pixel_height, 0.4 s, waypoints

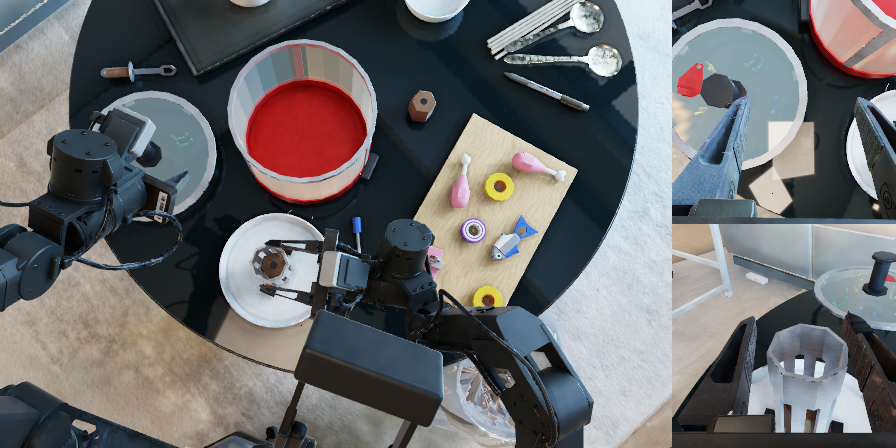R -86 822 80, -99 0 17, 17 0 99, 53. L -224 758 201, 27 76 58, 91 0 -42, 64. Camera 960, 0 99 16, 100 0 0

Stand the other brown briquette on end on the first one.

R310256141496508497501 L161164202500500500501
